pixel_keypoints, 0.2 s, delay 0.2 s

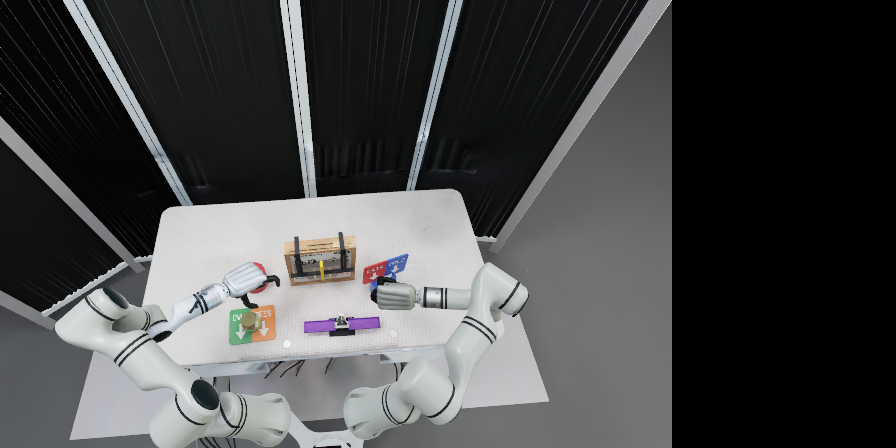R 143 190 1154, -13 1 99, -96 23 -13, 23, tips -16 97 108, -32 118 133, -29 87 77, -41 86 60, -60 81 54. L -204 208 1116, 54 67 50, 71 -69 15, 76, tips 22 80 127, 42 143 142, 36 84 80, 49 85 63, 64 81 53. Camera 1233, -1 -55 -83

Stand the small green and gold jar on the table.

R558604500554591500539597499t500500499i500499500l500500500 L398580524436601528409637519t500500500i500500500l500500500
